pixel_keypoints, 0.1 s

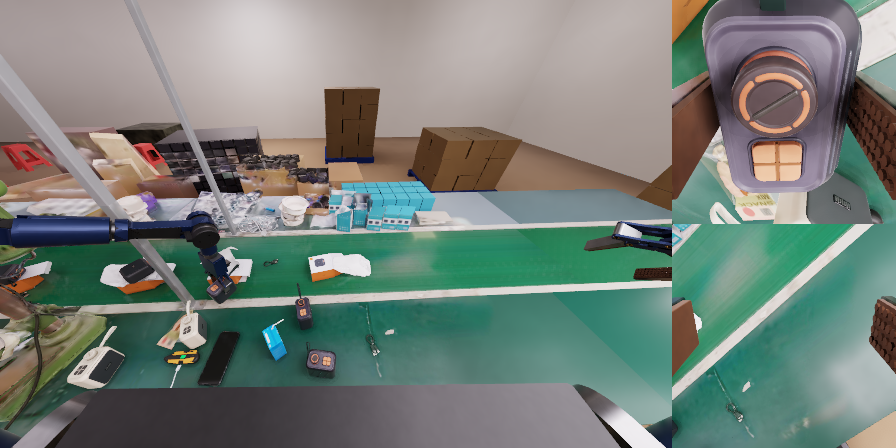R 510 66 348, 3 29 96, 78 59 -20, 75. L -461 247 754, -17 78 60, 86 41 -30, 54. Base. Camera 760, 0 -79 -62

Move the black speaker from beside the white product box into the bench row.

R883537500746530500801578500 L380563500393595514379588486 B500500500
